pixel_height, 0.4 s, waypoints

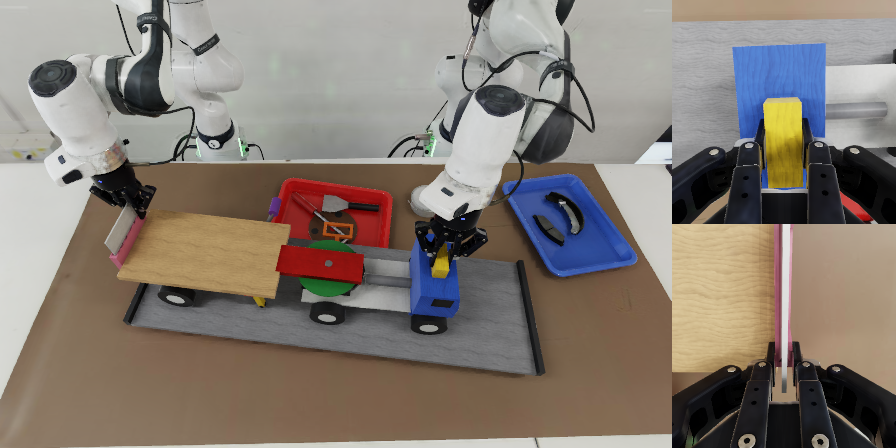R -419 696 523, -1 100 1, -99 -1 11, 16. L 230 664 393, -3 98 -20, -99 -1 13, 28. Camera 907, 3 81 58, 100 -3 0

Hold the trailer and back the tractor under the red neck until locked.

R137211213499500500484 L414258242503499498473
